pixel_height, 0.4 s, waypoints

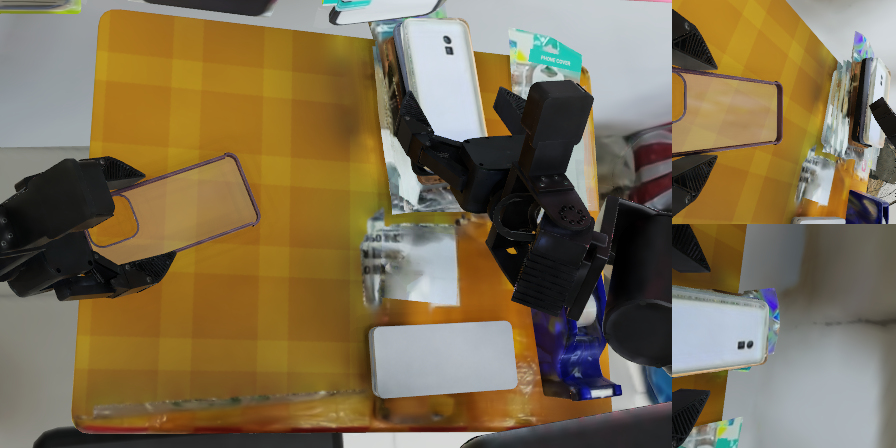R 346 805 325, -11 60 79, 99 1 13, 98. L 48 843 181, 70 65 31, 40 1 -92, 76. Camera 903, 26 94 21, 96 -27 0

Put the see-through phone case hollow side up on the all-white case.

R452092107500500500499 L155220062500502500489
